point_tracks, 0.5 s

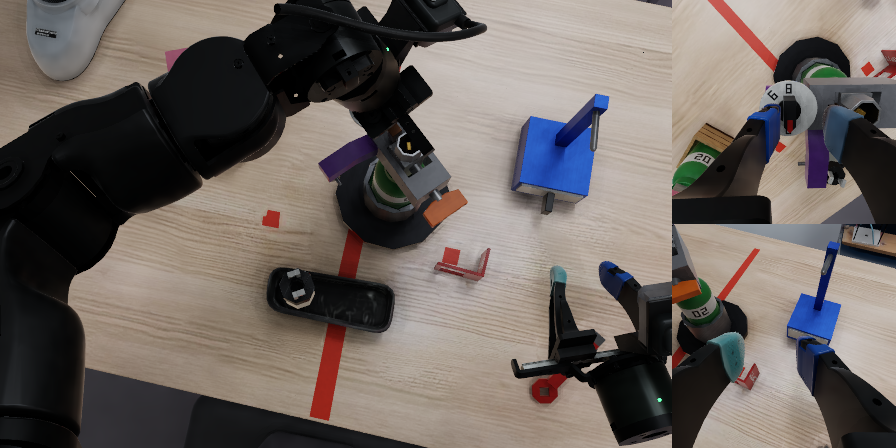R 218 45 614, -14 -76 63, 99 -14 4, 35. L 42 -121 635, 22 3 97, 57 80 -16, 23. Camera 821, 0 -19 -98
0: (638.1, 400.3, 0.538)
1: (551.7, 279.4, 0.613)
2: (612.9, 270.2, 0.615)
10: (356.7, 56.2, 0.518)
11: (396.1, 109.8, 0.632)
12: (368.4, 73.2, 0.639)

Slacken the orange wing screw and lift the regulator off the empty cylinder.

0: (637.6, 400.5, 0.538)
1: (551.0, 279.6, 0.613)
2: (612.8, 270.4, 0.615)
10: (351.5, 49.4, 0.509)
11: (392.3, 104.8, 0.622)
12: (363.6, 67.5, 0.629)
